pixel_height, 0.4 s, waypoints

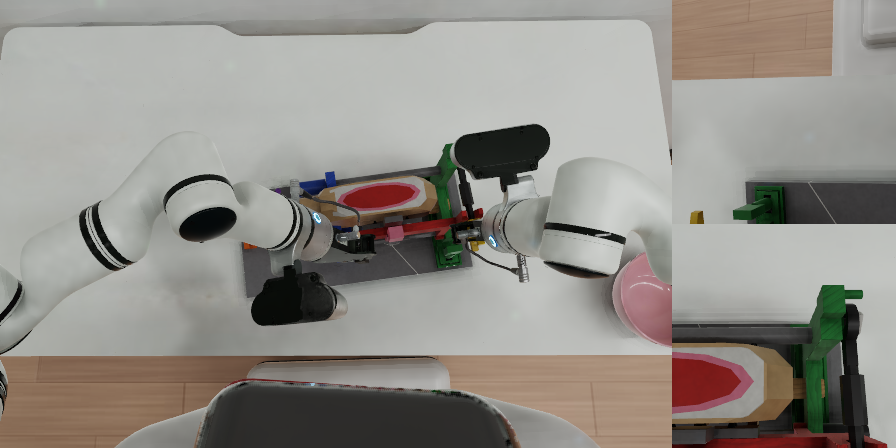R 181 714 151, -1 98 20, 98 -2 17, 28. L 23 708 112, 46 89 -2, -89 46 -5, 0. Camera 861, -2 98 22, 100 2 0

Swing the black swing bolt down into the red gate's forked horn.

R474229148500500500494 L351259182470463474500
